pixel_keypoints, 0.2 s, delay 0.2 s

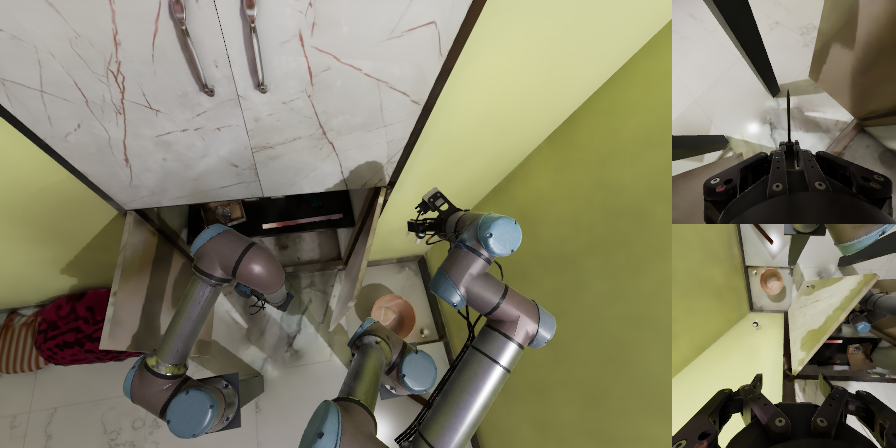R 250 -10 886, -16 -11 98, -98 13 -14, 87. L -327 322 1517, -13 61 78, -82 -51 27, 17. Camera 1399, 9 -39 -92

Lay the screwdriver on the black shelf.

R612502500609491501571498499 L415535428426548440429551440
